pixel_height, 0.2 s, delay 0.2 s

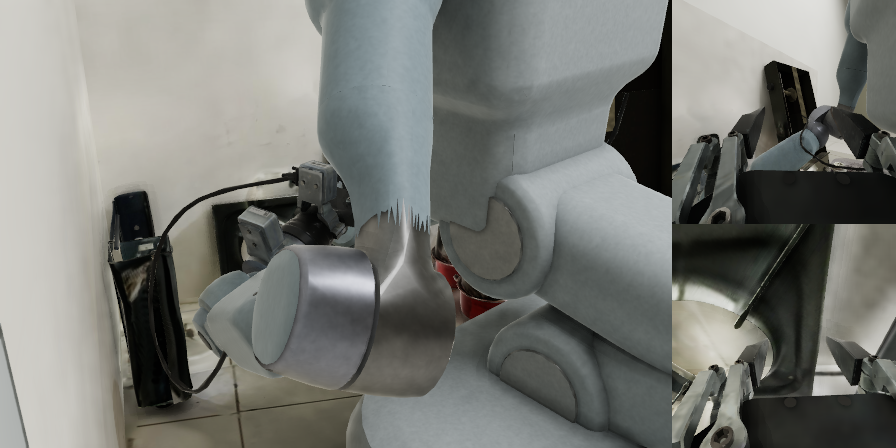R -56 654 1333, -26 50 83, 96 1 29, 63. L 57 319 903, 56 -37 74, 80 -1 -61, 69. Camera 762, 0 42 91, 100 0 0

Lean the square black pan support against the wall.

R314241126500500500501 L378159444500500500501
